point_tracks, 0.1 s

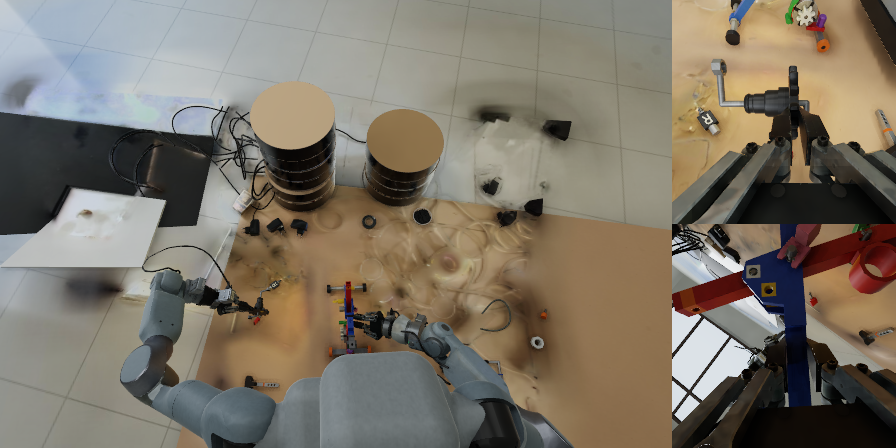R 45 316 1274, -88 -8 48, 4 97 24, 18. L -300 301 1351, 77 37 52, -3 84 -55, 8. Camera 1517, 0 -40 -92
0: (383.3, 326.5, 1.217)
1: (349.4, 313.8, 1.269)
2: (349.8, 324.1, 1.278)
10: (219.6, 300.3, 1.288)
11: (250.6, 313.1, 1.343)
12: (251.8, 305.5, 1.358)

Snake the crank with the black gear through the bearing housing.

0: (383.2, 326.5, 1.217)
1: (349.5, 316.3, 1.271)
2: (349.7, 321.8, 1.276)
10: (229.5, 294.7, 1.294)
11: (257.2, 310.9, 1.350)
12: (258.8, 305.6, 1.361)
